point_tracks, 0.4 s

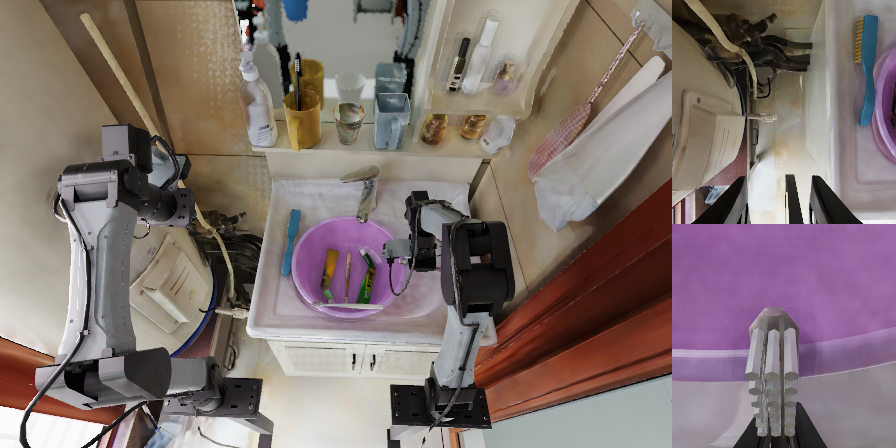R 231 118 960, 14 58 80, 12 -82 57, 11. L -302 -20 694, 2 13 99, 100 3 -2, 32. Camera 873, -1 -57 -82
0: (422.7, 243.7, 0.864)
1: (420.3, 272.0, 0.952)
2: (420.1, 262.1, 0.969)
10: (150.7, 202.3, 0.575)
11: (196.6, 214.3, 0.693)
12: (170.6, 213.6, 0.694)

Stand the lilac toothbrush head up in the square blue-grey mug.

0: (433.0, 234.9, 0.827)
1: (429.0, 263.0, 0.919)
2: (428.8, 256.3, 0.930)
10: (150.8, 202.2, 0.575)
11: (196.7, 214.2, 0.693)
12: (170.5, 213.5, 0.694)
